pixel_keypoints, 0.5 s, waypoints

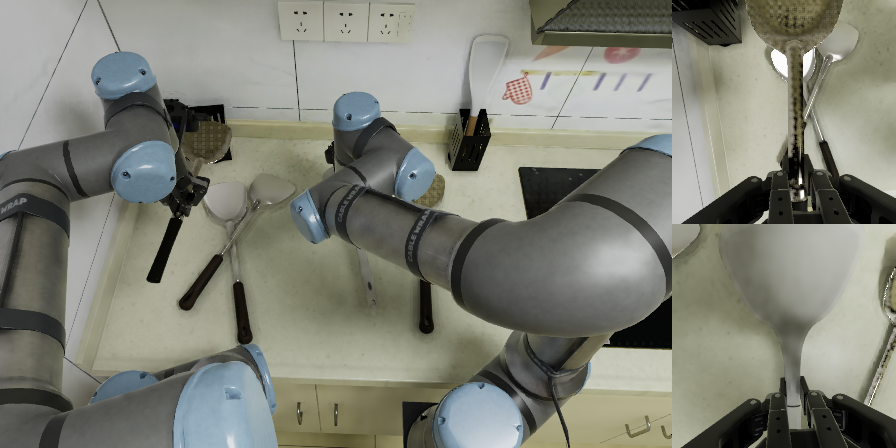R 42 12 1072, 3 62 79, 98 -17 9, 17. L -276 -28 938, -1 53 85, 99 10 -6, 18. Camera 994, 0 -53 -85

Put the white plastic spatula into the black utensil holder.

R577374408564399443575396440 L328414500352477501341476500
